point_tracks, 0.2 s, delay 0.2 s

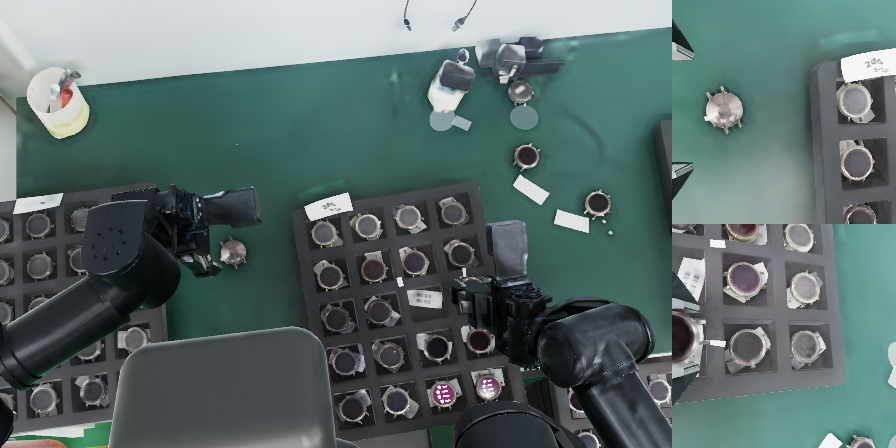R 209 97 1192, -17 -16 97, 98 -11 15, 39. L -192 29 1197, 23 23 94, 10 96 -26, 74. Camera 1245, 0 -27 -96
0: (502.5, 308.8, 1.075)
1: (454.3, 290.1, 1.187)
2: (491.5, 285.3, 1.196)
10: (177.8, 225.0, 1.084)
11: (212.9, 272.9, 1.185)
12: (209.1, 213.7, 1.209)

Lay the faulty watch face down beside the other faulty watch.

0: (493.2, 296.6, 1.060)
1: (431.9, 278.3, 1.158)
2: (459.6, 276.6, 1.178)
10: (152.2, 232.6, 1.073)
11: (209.4, 276.8, 1.163)
12: (205.1, 215.6, 1.188)
